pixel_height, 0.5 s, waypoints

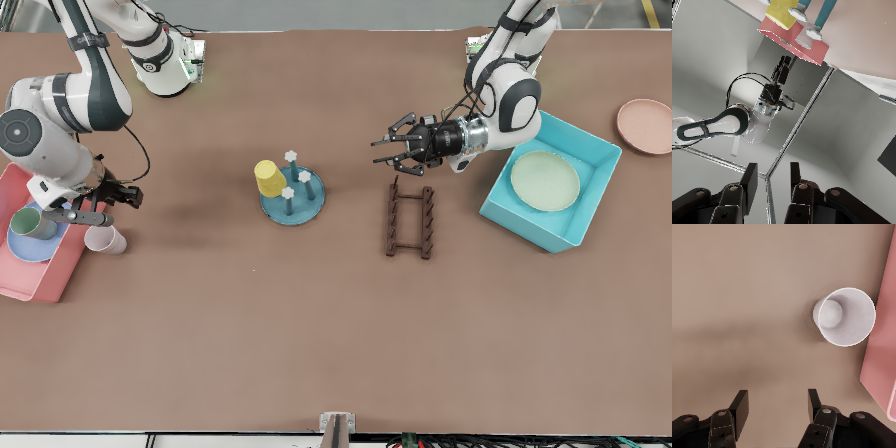R -513 857 372, -7 99 10, -99 -8 9, 52. L 78 739 430, -97 -6 -24, 18 49 -85, 28. Camera 1032, -1 94 34, 100 2 0

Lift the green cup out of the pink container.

R038210163492507505501 L379153292500500500500
